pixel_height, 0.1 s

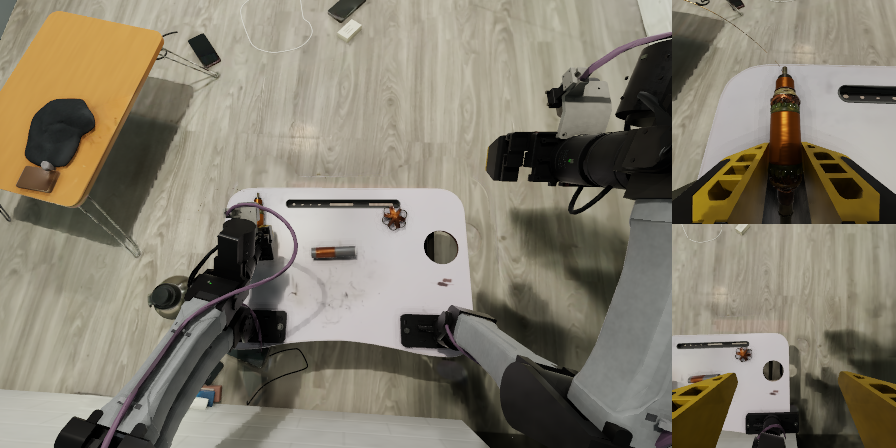R 289 415 210, 3 88 47, 100 -2 -2, 94. L -204 697 171, -4 74 67, 100 0 6, 29. Camera 717, -2 97 26, 100 2 0

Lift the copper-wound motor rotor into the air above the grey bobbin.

R531159300499501500497 L257229022500500500471
